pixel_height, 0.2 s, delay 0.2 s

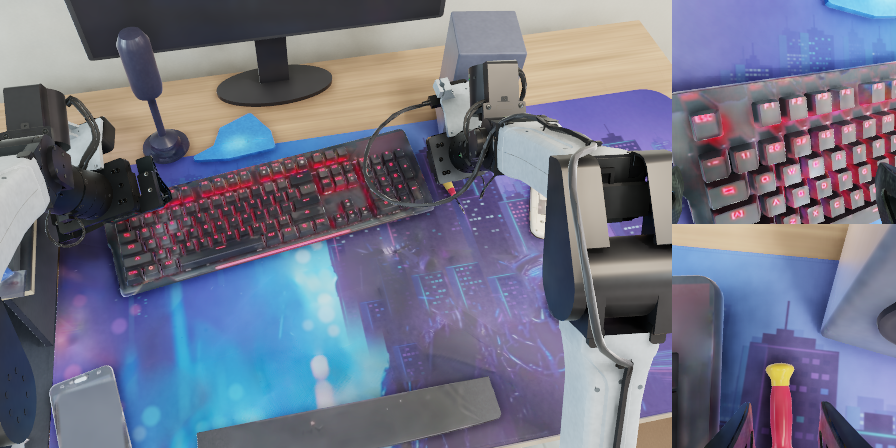R 161 713 615, -21 78 58, 95 1 32, 33. L -271 668 491, 22 85 47, 94 -32 15, 98. Camera 751, 0 82 57, 100 0 0

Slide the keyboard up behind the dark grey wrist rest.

R420124109472484519559 L131205084500500500501
